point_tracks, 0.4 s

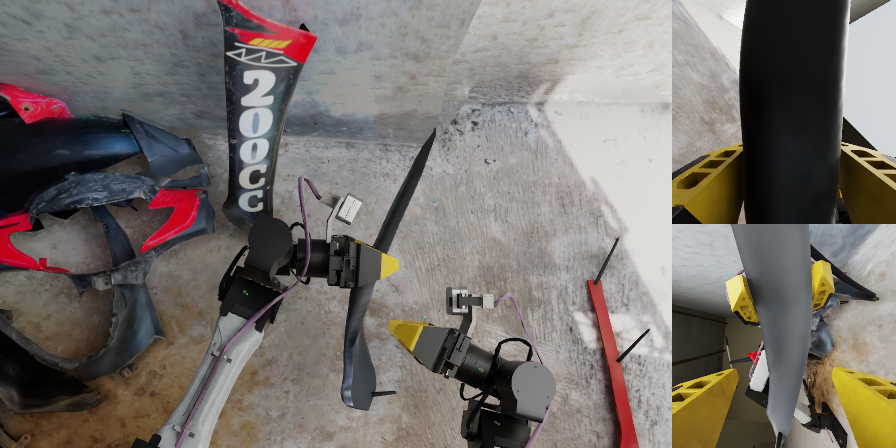R 93 154 721, -90 -43 6, 0 14 99, 94. L 75 56 734, 100 5 5, 5 3 -100, 73. Camera 1026, 5 -24 -97
0: (474.9, 366.1, 0.714)
1: (404.7, 332.2, 0.665)
2: (394.9, 326.8, 0.777)
10: (305.4, 257.7, 0.728)
11: (391.3, 265.3, 0.688)
12: (381.8, 258.4, 0.781)

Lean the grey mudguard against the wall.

0: (471.5, 355.6, 0.722)
1: (403.3, 320.9, 0.671)
2: (391.1, 319.4, 0.784)
10: (305.4, 257.7, 0.728)
11: (389.0, 263.4, 0.709)
12: (383.7, 259.6, 0.760)
